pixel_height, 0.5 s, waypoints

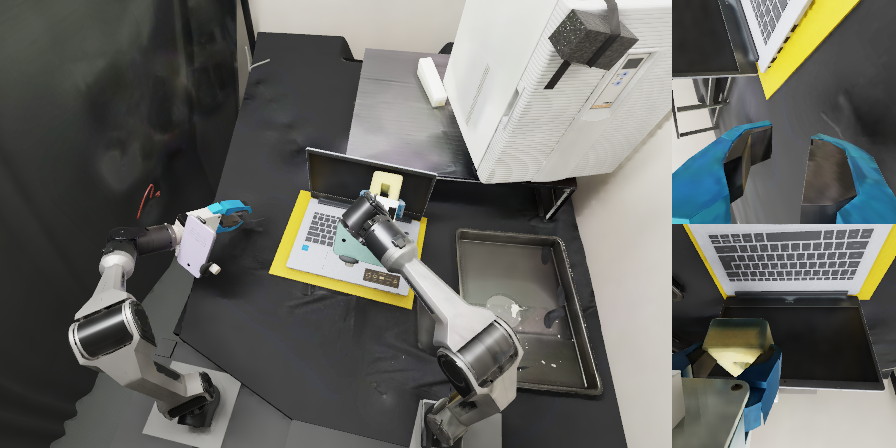R 115 756 534, 16 78 61, -97 0 25, 59. L -234 879 580, 65 54 54, -41 84 -35, 28. Camera 969, 1 85 53, 100 -1 0

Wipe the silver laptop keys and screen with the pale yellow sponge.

R383195214500501502460 L243212091500500500499
